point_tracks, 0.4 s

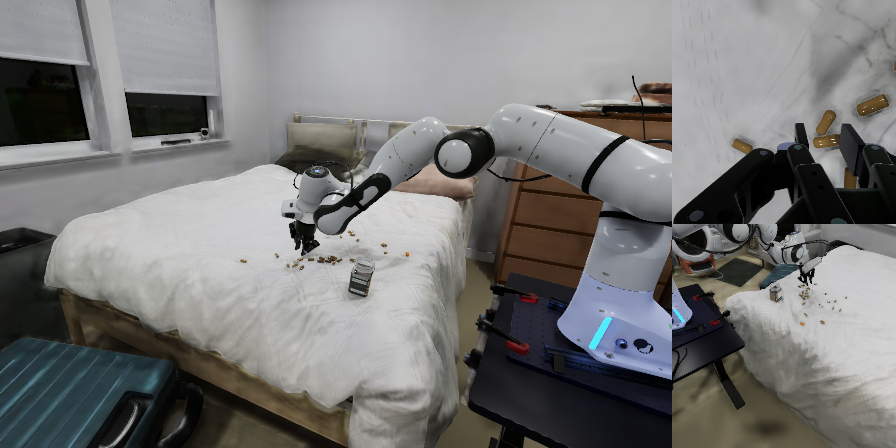R -128 93 1199, -21 71 68, 69 60 -40, 30. Camera 564, 4 -94 -35
0: (305.8, 226.5, 1.118)
1: (296.3, 245.4, 1.209)
2: (305.4, 254.1, 1.189)

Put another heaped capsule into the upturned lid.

0: (305.5, 227.3, 1.127)
1: (296.5, 245.8, 1.220)
2: (305.8, 254.2, 1.200)
